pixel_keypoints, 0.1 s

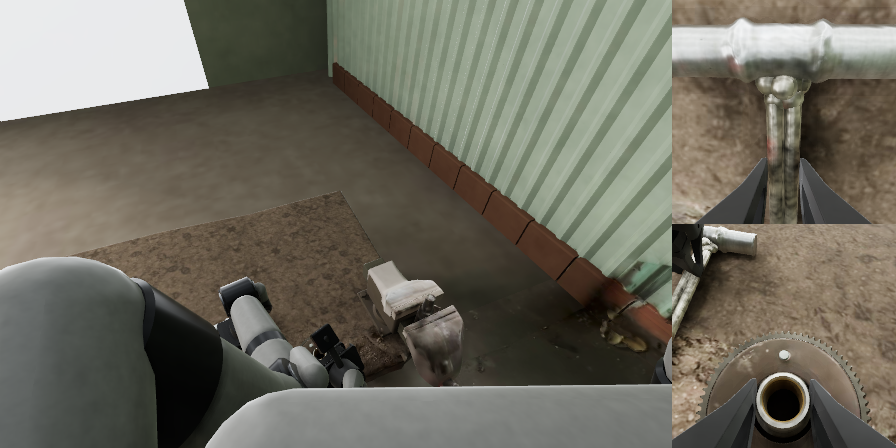R -36 292 744, -51 -7 86, 78 -46 42, 33. L -218 282 804, -16 60 79, 85 -32 41, 20. Base. Camera 806, -1 -69 -72

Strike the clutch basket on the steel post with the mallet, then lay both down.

R513731498481697508488689489 L408649494415673489408680499
